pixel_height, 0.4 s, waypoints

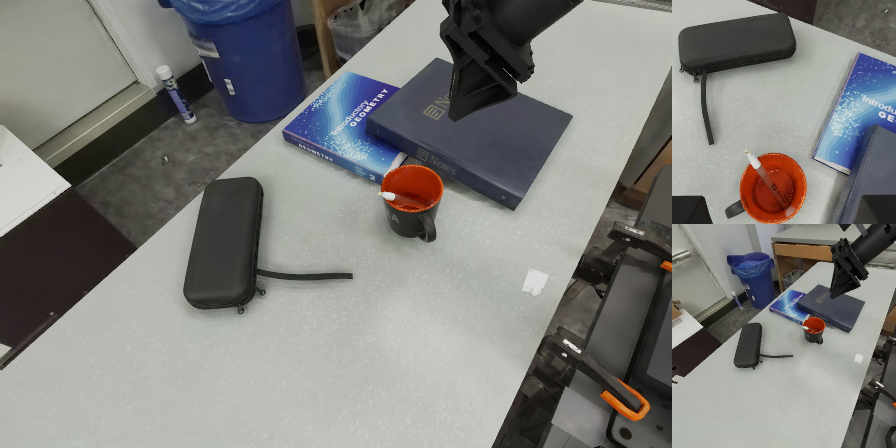R 103 297 363, -67 73 14, 19 -2 98, 28. Camera 518, -11 81 57, 99 13 0

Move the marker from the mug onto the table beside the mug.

R440138150497431493500
